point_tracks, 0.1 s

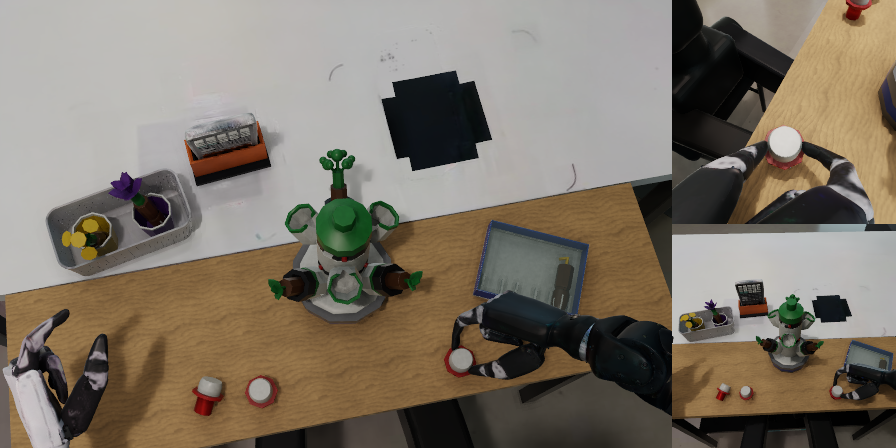R 165 172 965, -59 61 52, -58 -77 26, 29, tips 1 93 168, 0 141 179, -12 94 122, -29 102 125, -46 105 121. L -259 110 770, 55 -80 23, -64 -59 -49, 38, tips -3 102 158, -3 163 162, 11 110 106, 31 106 108, 49 108 108. Camera 1005, 0 -35 -94
0: (532.1, 306.1, 0.903)
1: (476.2, 374.0, 0.959)
2: (452.5, 342.8, 0.972)
3: (0.001, 0.093, 0.168)
4: (0.000, 0.141, 0.179)
5: (-0.012, 0.094, 0.122)
6: (-0.029, 0.102, 0.125)
7: (-0.046, 0.105, 0.121)
10: (6.2, 432.6, 0.743)
11: (59.5, 316.6, 0.756)
12: (105.3, 345.7, 0.784)
13: (-0.003, 0.102, 0.158)
14: (-0.003, 0.163, 0.162)
15: (0.011, 0.110, 0.106)
16: (0.031, 0.106, 0.108)
17: (0.049, 0.108, 0.108)

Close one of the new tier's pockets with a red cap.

0: (538.6, 299.2, 0.869)
1: (473.4, 360.6, 0.930)
2: (463.3, 347.5, 0.935)
3: (0.001, 0.092, 0.168)
4: (0.000, 0.142, 0.179)
10: (3.7, 431.7, 0.740)
11: (55.2, 314.3, 0.751)
12: (105.2, 345.9, 0.782)
13: (-0.003, 0.103, 0.158)
